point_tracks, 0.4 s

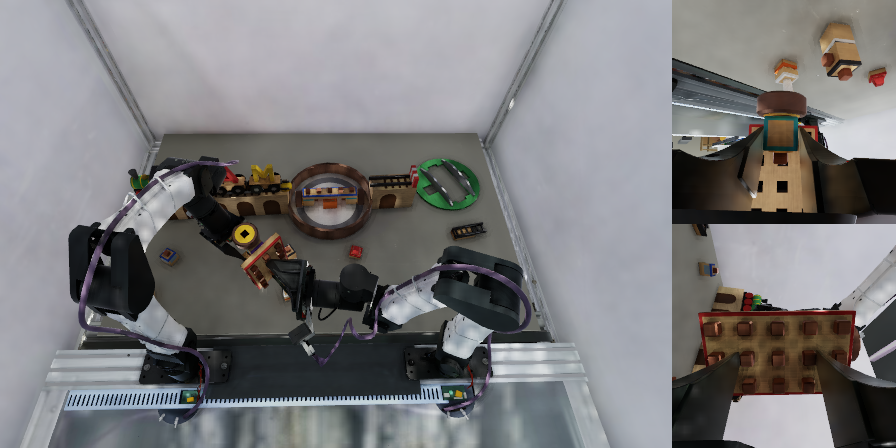R -131 105 773, -100 -10 2, 2 -39 -92, 78. L -207 68 856, 37 63 68, 62 -71 32, 32. Camera 902, 2 -54 -84
0: (330.5, 278.5, 0.770)
1: (277.8, 278.6, 0.818)
2: (271.4, 266.4, 0.728)
10: (218.8, 220.3, 0.774)
11: (256.3, 244.5, 0.864)
12: (241.1, 260.6, 0.847)

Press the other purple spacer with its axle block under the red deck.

0: (330.4, 278.8, 0.770)
1: (276.5, 276.2, 0.799)
2: (272.8, 269.1, 0.747)
10: (219.9, 221.3, 0.773)
11: (252.7, 250.5, 0.858)
12: (246.7, 256.7, 0.851)
